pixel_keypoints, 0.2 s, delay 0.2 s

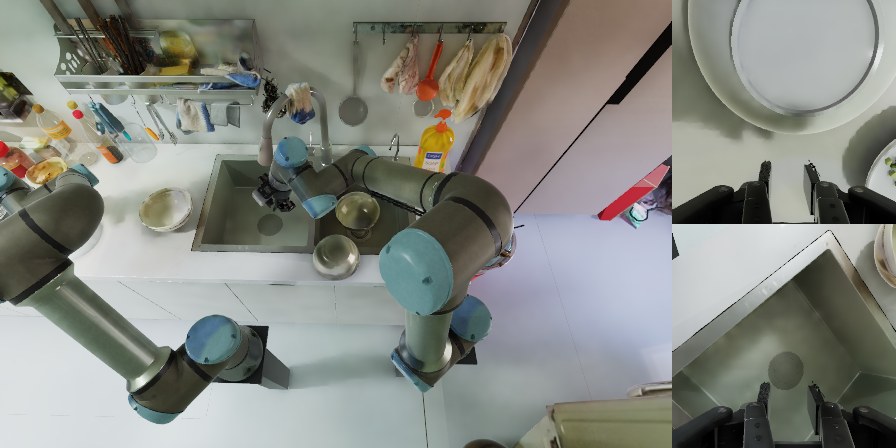R -199 -67 1063, -33 32 89, -68 -73 2, 33. L -998 -37 1173, -32 27 91, -55 73 -41, 29. Camera 1229, -2 -50 -87

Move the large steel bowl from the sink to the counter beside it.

R453444529451475527441460527 L197467500209490502220479498
